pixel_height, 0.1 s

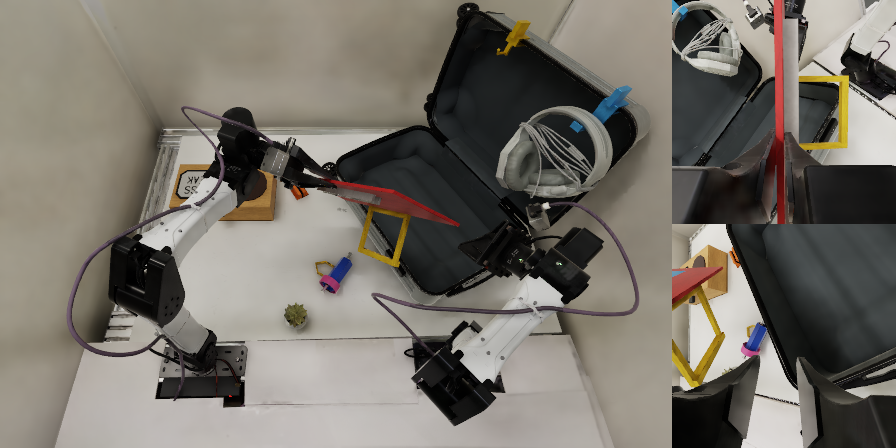R 301 702 366, -37 49 79, 77 64 -3, 33. L 0 587 453, 92 0 -39, -34 47 -81, 6. Camera 950, 1 86 52, 100 -2 0

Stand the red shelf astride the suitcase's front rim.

R479250233494522515501 L339170373533491484494
